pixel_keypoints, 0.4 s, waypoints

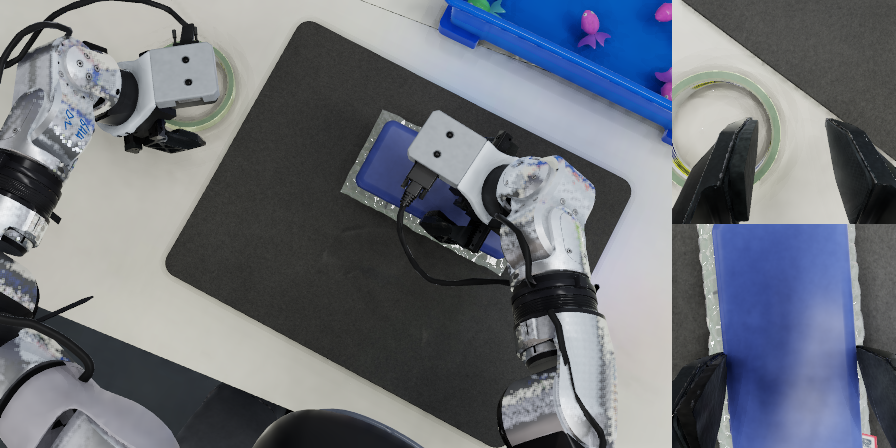R 106 -34 990, -39 -8 92, 52 -84 15, 75. L -132 -96 969, 52 11 85, 14 97 -22, 37. Camera 990, 0 -18 -98

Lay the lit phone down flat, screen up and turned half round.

R676514459597503471622424452 L293338471401440455397345464
